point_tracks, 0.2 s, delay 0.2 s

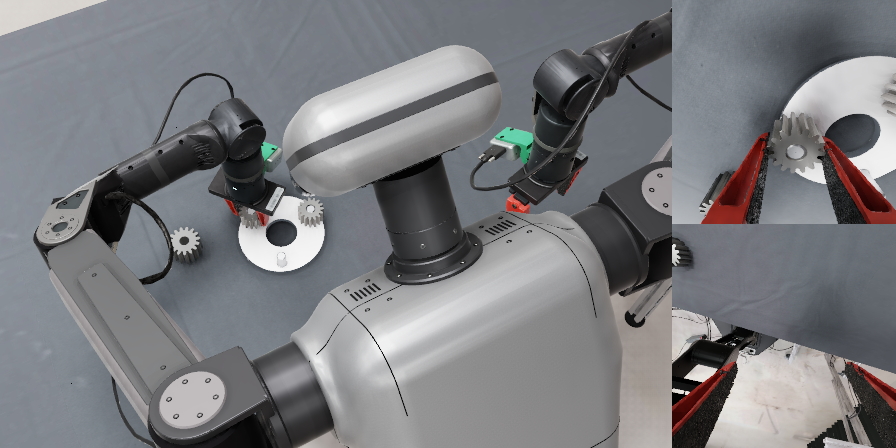R 287 -23 1167, 3 60 80, 74 -56 38, 98. L -137 -12 1334, 0 49 87, 92 35 -20, 41. Camera 1188, 0 -48 -88
0: (556.9, 150.6, 1.070)
1: (513.6, 231.5, 1.144)
2: (568.0, 185.1, 1.189)
10: (242.4, 175.4, 1.229)
11: (267.0, 222.7, 1.328)
12: (233.0, 209.7, 1.340)

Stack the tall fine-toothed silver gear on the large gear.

10: (240.1, 163.6, 1.202)
11: (253.9, 208.0, 1.305)
12: (242.4, 203.6, 1.309)
